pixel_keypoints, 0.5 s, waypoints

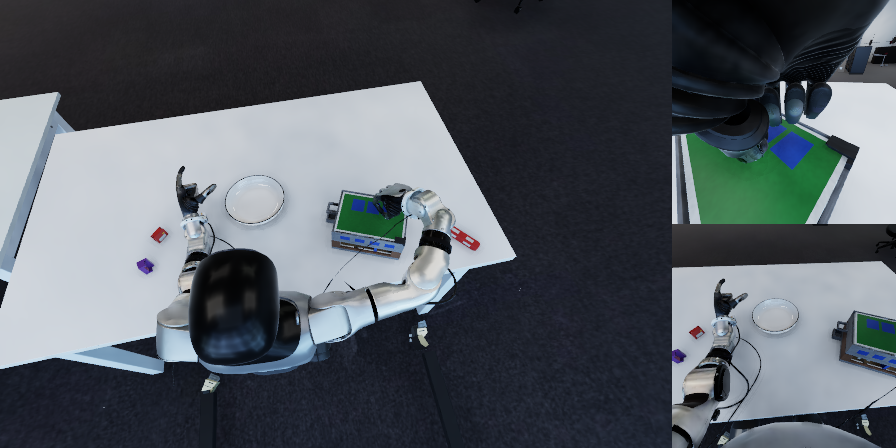R 122 -26 839, -13 62 77, 51 71 -48, 0, tips -8 -90 127, -9 -103 126, 0 -81 80, 14 -82 76, 29 -85 72. L -384 -128 899, 54 -82 20, -84 -51 20, 88, tips -18 37 135, -21 148 127, 0 80 79, 14 84 74, 31 84 74. Camera 831, 0 -50 -87

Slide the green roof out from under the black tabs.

R554438489539482490543490492i500500500 L339484500
